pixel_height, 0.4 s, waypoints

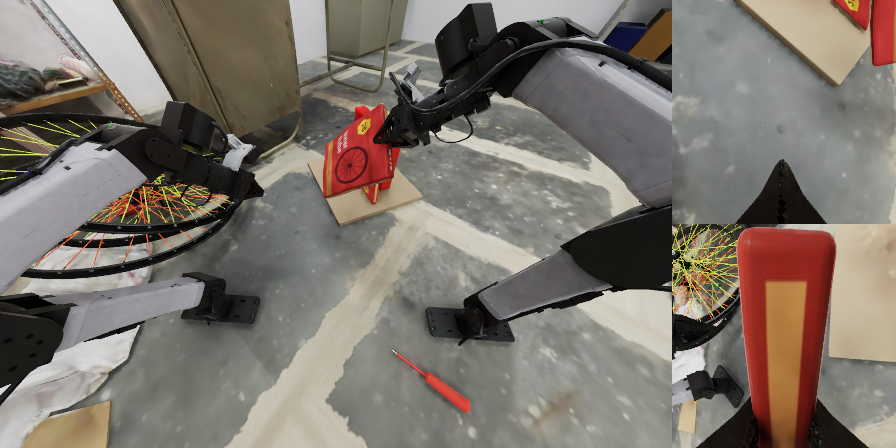R 97 233 409, -69 65 31, 72 59 37, 21. L -210 346 367, 42 80 43, 85 -19 -49, 0. Camera 569, -2 80 60, 100 2 0

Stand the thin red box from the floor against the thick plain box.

R408077436560506511479 L251165277535542494501
